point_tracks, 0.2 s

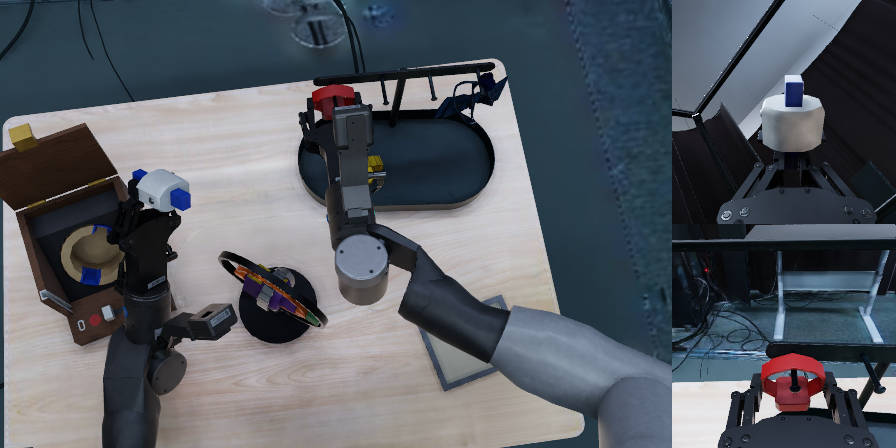R -2 -160 1044, -12 -84 53, 99 -12 4, 56. L -218 -44 883, 9 -85 -51, 60 -36 71, 13. Camera 1121, 0 -30 -95
0: (345.4, 177.1, 0.980)
1: (306.1, 107.9, 1.042)
2: (362.3, 101.7, 1.045)
10: (146.9, 272.3, 0.945)
11: (154.5, 180.4, 0.895)
12: (131.8, 189.9, 0.872)

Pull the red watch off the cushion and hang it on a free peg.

0: (345.5, 178.3, 0.985)
1: (321.5, 107.9, 1.049)
2: (347.4, 105.1, 1.050)
10: (146.8, 272.4, 0.945)
11: (150.1, 182.3, 0.890)
12: (136.3, 188.0, 0.876)
